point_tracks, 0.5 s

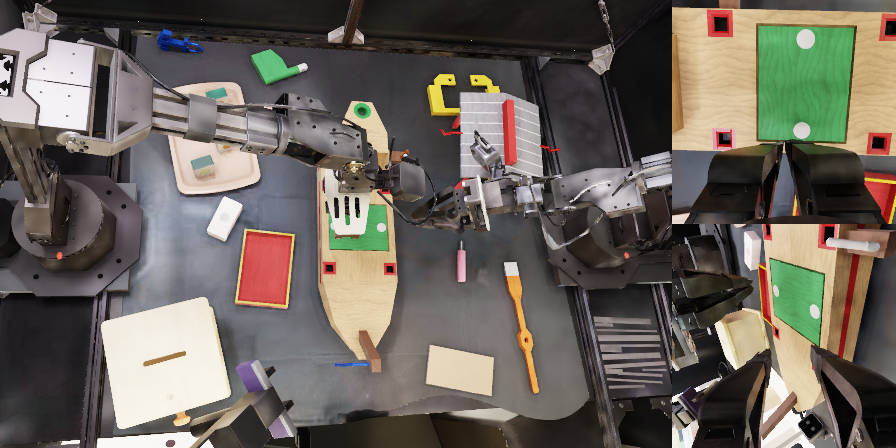R 138 -10 815, -94 14 31, 34 31 89, 31. L 3 -26 815, -5 30 95, 5 95 -30, 0. Camera 861, 18 -31 -93
0: (496.4, 206.6, 0.778)
1: (417.2, 212.7, 0.793)
2: (423.1, 222.5, 0.838)
10: (341.8, 179.9, 0.701)
11: (337.8, 213.9, 0.812)
12: (337.2, 202.4, 0.818)

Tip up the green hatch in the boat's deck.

0: (496.3, 206.4, 0.779)
1: (417.3, 212.5, 0.794)
2: (423.0, 221.8, 0.838)
10: (347.6, 190.1, 0.702)
11: (341.1, 223.8, 0.812)
12: (340.7, 212.3, 0.818)
